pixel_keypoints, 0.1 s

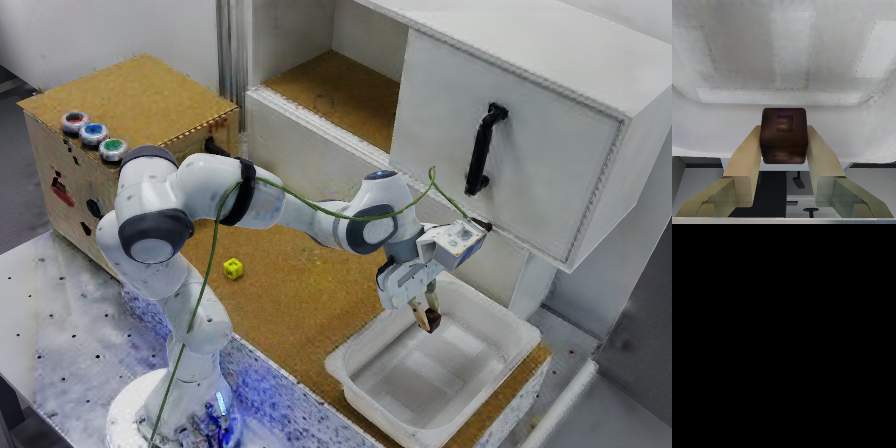R 196 198 1536, 33 89 32, 65 -46 60, 34. Camera 1287, 7 -76 -65

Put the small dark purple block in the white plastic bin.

R586592503598671508604663495
